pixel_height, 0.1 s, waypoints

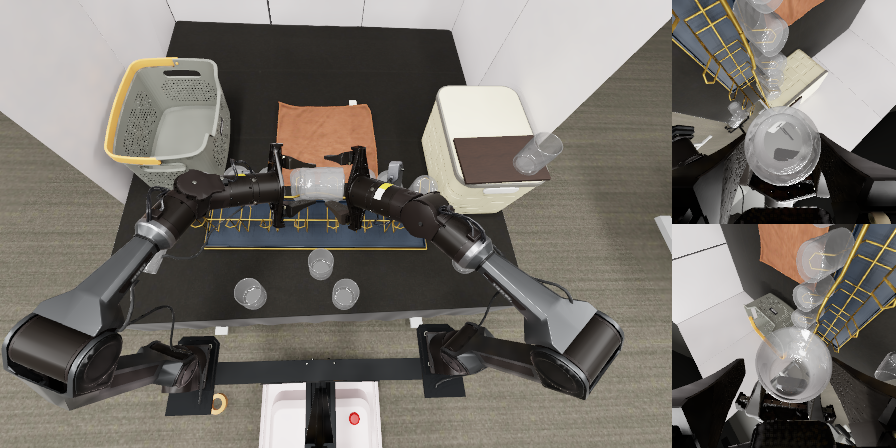R 16 532 328, -66 50 56, 1 75 -66, 92. L -33 538 325, 82 42 37, 0 -66 75, 67. Camera 850, 4 92 40, 100 -4 0

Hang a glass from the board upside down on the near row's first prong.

R352190303499495491500 L280183310502500511490
